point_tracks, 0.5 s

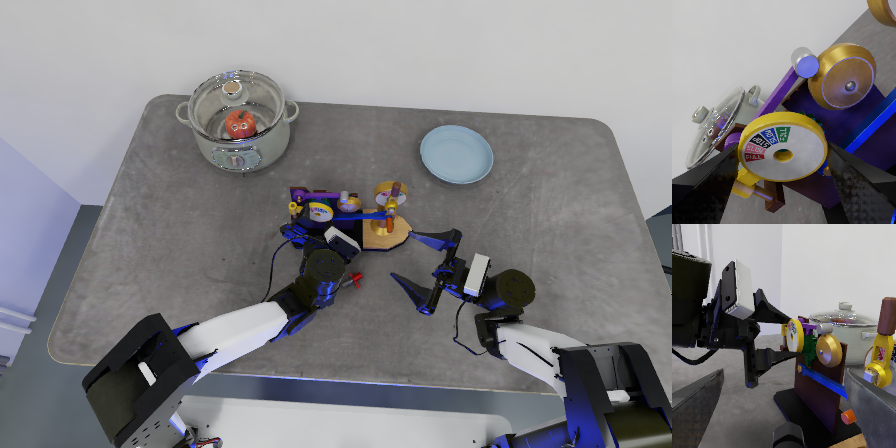R 129 58 684, -90 -42 13, 44 -80 41, 87. L -37 -17 746, -2 -78 63, 68 45 58, 62. Camera 820, 1 -46 -89
0: (465.6, 283.5, 0.669)
1: (394.4, 279.8, 0.662)
2: (414.9, 231.8, 0.706)
10: (316.7, 265.6, 0.670)
11: (331.4, 224.6, 0.769)
12: (303.0, 205.9, 0.722)

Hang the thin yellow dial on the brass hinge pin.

0: (465.6, 283.6, 0.669)
1: (394.2, 280.1, 0.662)
2: (415.0, 231.6, 0.706)
10: (317.1, 267.6, 0.680)
11: (324.8, 222.5, 0.767)
12: (311.0, 213.5, 0.744)
